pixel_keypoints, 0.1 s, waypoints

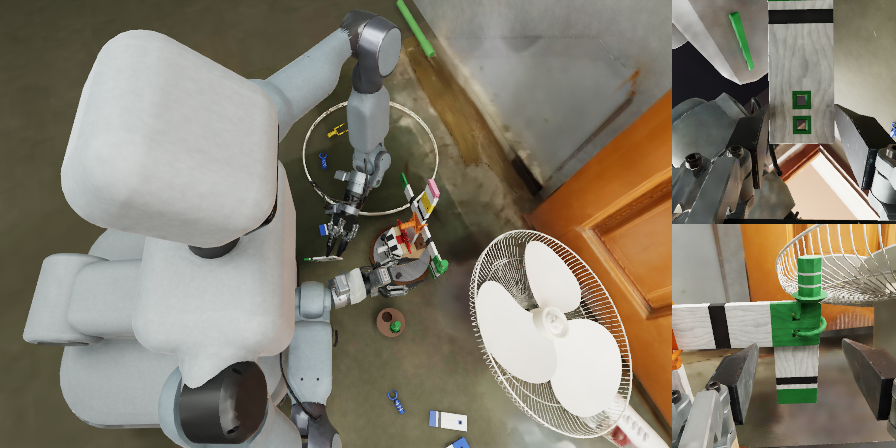R 220 121 1008, 96 -23 17, 28 89 -37, 57. L -8 88 1096, -36 93 3, 63 22 75, 42. Camera 1290, 0 -38 -93

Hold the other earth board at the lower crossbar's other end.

R540586500577546502589591499 L513487504500546489495545517
